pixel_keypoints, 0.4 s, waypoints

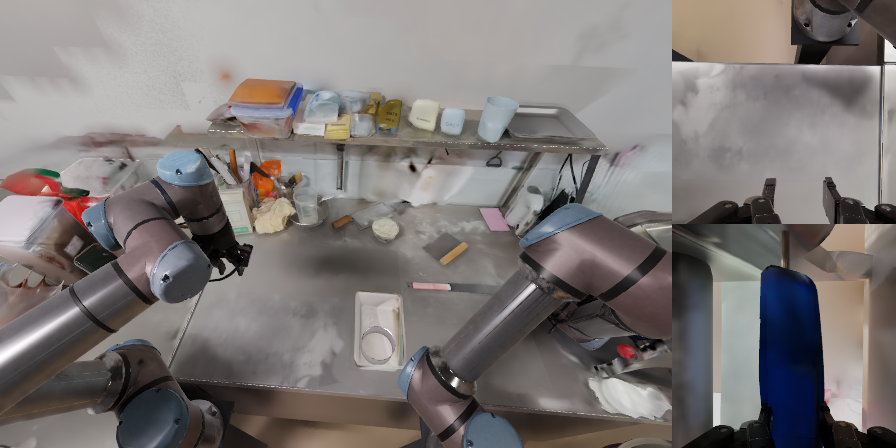R 847 241 866, 99 -5 -10, 11 67 73, 39. L -260 113 695, -1 68 74, -100 -6 4, 41. Camera 897, 1 -67 -74

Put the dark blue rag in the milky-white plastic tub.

R721614495763612514760616481 L382522500385566500407569500
